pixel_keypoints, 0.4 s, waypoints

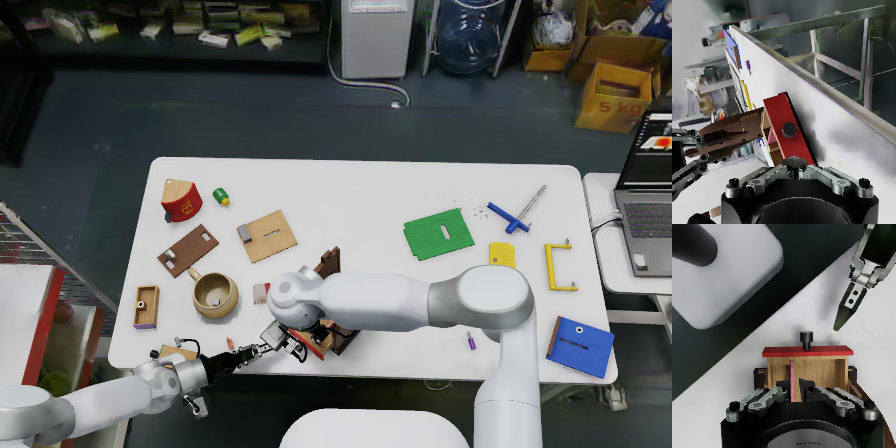R -46 249 1278, 9 39 92, -75 -58 32, 12. L -126 274 1314, 86 -26 43, -35 32 88, 0. Camera 1338, -2 -46 -89

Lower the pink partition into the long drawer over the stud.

R473646500486672499474655501 L398710505445682503447681503
